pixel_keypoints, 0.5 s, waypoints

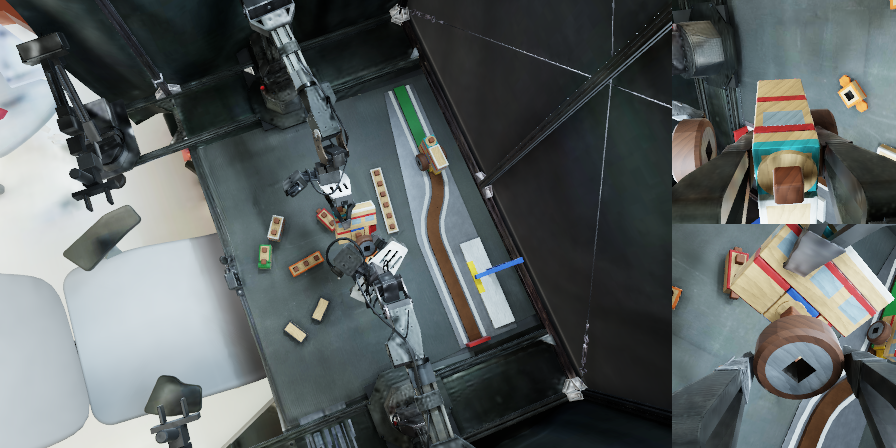R 69 52 1088, -23 -49 84, 58 -76 -28, 51. L 18 -6 1125, 13 84 52, -25 -48 84, 31. Camera 1349, 1 -20 -98

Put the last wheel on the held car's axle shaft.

R544575510524537504532523515 L501427500507493488509499512
